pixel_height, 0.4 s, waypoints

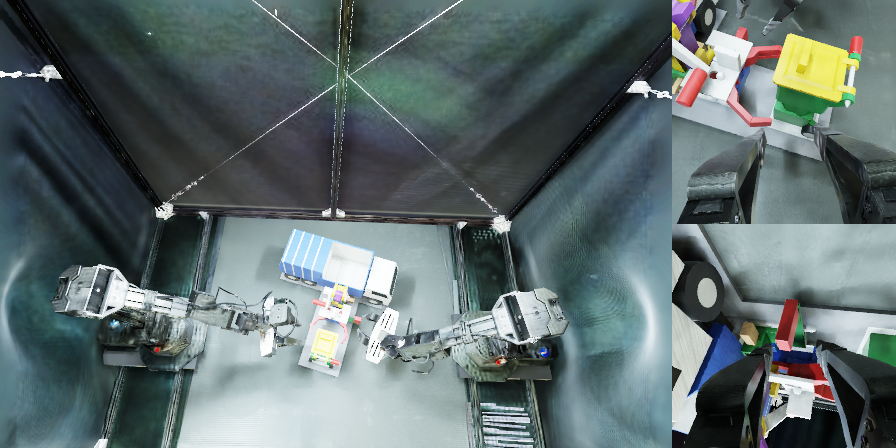R 119 1186 256, -38 82 43, -42 26 -87, 32. L -69 1125 218, 79 61 -5, 4 -14 -99, 38. Camera 1257, 3 90 44, 100 -3 0

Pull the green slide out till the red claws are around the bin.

R363325071500500500499 L296335101512527479501
